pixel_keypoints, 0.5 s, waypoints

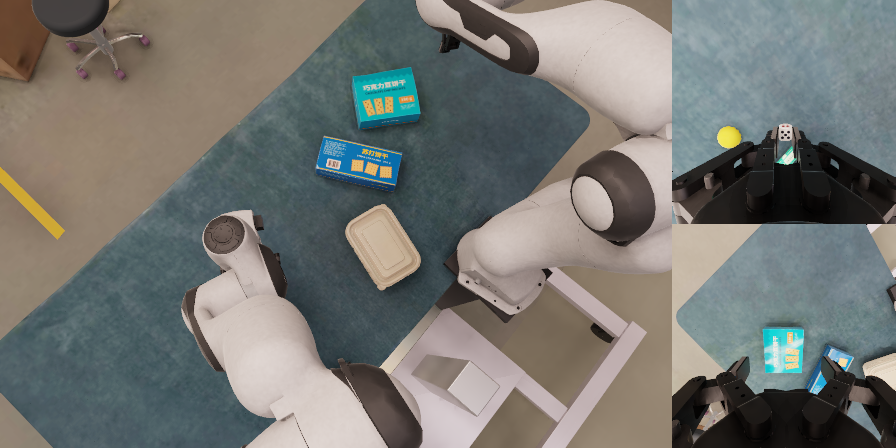R 214 -401 1035, 0 23 97, 17 96 -22, 85. L -182 103 1136, 0 26 96, 99 -16 4, 16. Camera 1233, 0 -23 -97

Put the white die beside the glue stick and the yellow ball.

R616153500598178500608244500 L387623483402626486394632486
